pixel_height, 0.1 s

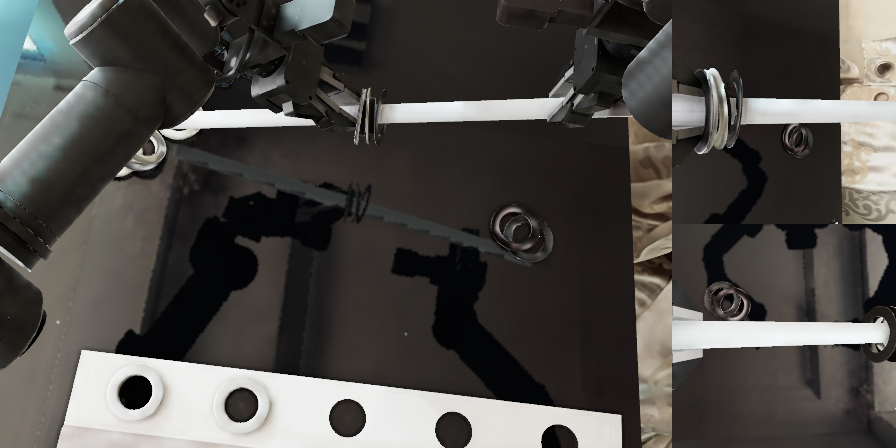R 267 628 369, -10 100 2, 17 -1 99, 22. L 41 714 404, 70 71 -12, -17 0 -99, 21. Camera 857, 4 94 35, 100 -4 0

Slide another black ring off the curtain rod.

R559117220500500501478 L341121139500500502479
